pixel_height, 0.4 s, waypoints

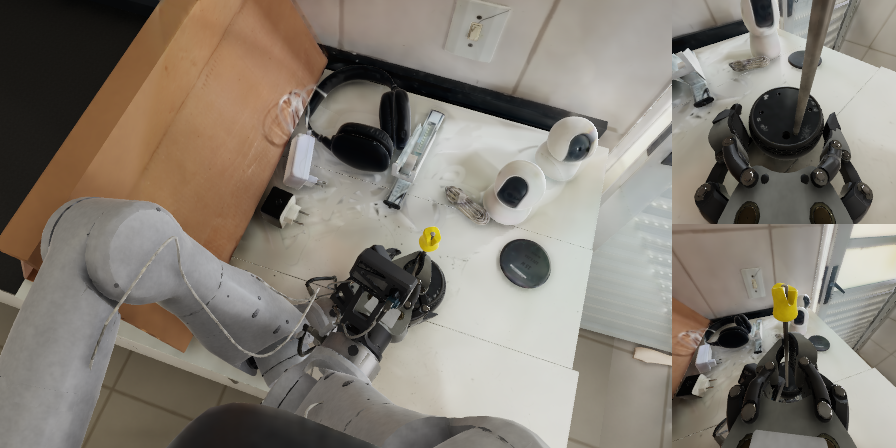R 111 698 254, 58 6 81, 81 1 -58, 5. L 127 875 275, 85 25 46, 47 0 -88, 103. Camera 904, 0 92 40, 100 0 0

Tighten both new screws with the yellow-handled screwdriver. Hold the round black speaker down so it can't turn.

R420259208500477499495 L415284029500500500459
